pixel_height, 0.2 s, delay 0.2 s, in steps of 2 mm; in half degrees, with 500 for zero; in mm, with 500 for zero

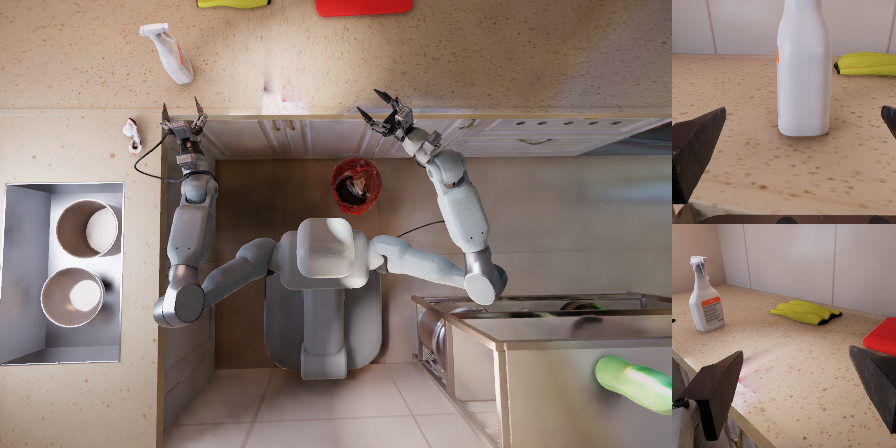R 128 946 428, -73 8 68, 68 0 73, 71. L -446 1063 469, -25 3 97, 97 2 25, 94. Camera 1942, 4 100 8, 100 -4 0

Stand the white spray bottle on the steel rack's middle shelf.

R367100498500500500499 L183097439502501499501
